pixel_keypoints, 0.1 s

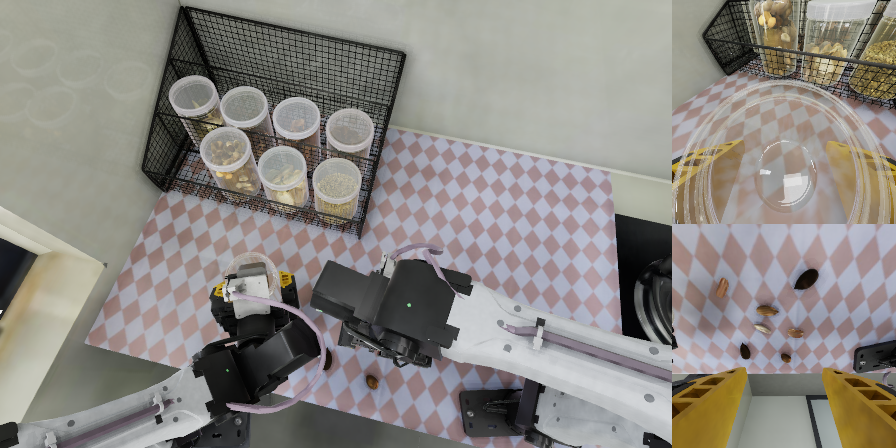R 72 173 559, 0 40 91, 98 20 -9, 73. L -140 100 643, -18 -64 75, 98 -14 11, 82. Camera 694, 1 -39 -92

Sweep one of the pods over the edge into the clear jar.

R558651500531664496563675503 L420705406458600414402604432
